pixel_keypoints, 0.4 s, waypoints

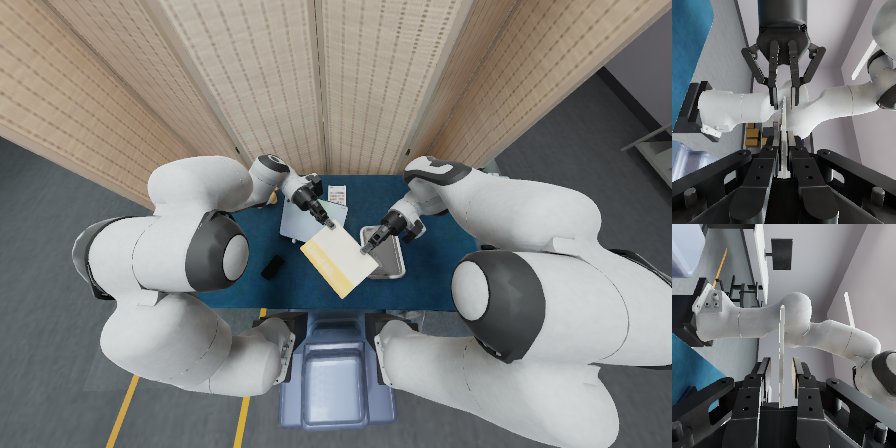R 92 81 588, -74 63 -25, -1 -38 -93, 22. L -19 3 622, 67 68 -29, -2 -38 -93, 5. Camera 884, -1 -38 -93

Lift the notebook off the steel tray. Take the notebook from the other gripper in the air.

R555503501528541508530535493 L472466497494500505494504490
